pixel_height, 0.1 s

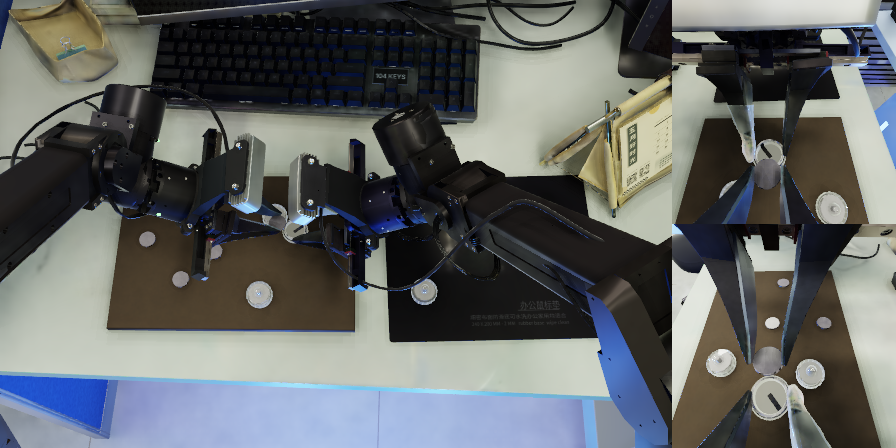R -60 785 325, -83 56 1, 2 1 100, 26. L -99 764 325, 83 56 -3, -2 -2 -100, 18. Camera 861, -3 92 39, 100 3 0

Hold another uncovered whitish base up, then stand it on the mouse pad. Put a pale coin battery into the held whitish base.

R304227076500500500490 L275220096500499500493
